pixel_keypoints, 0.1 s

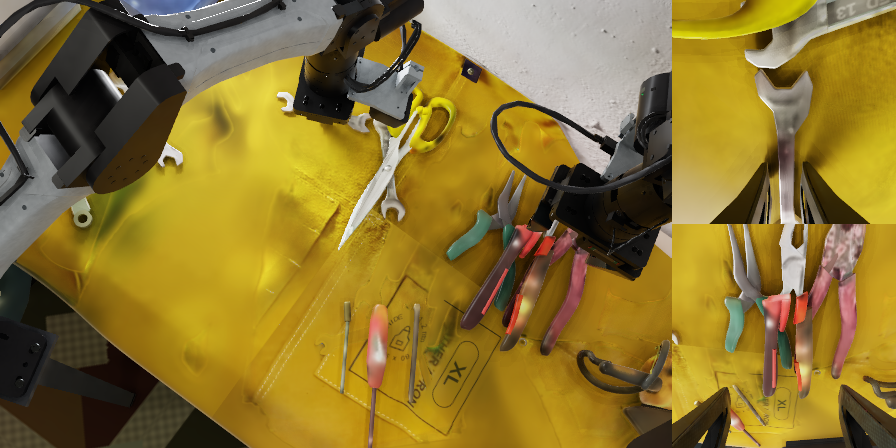R 246 15 783, -21 27 94, 86 51 4, 72. L -11 -145 912, -5 28 96, -21 94 -28, 22. Camera 845, 14 -27 -95

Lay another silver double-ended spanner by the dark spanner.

R792471500689485500765555500 L495257500488348501494308499
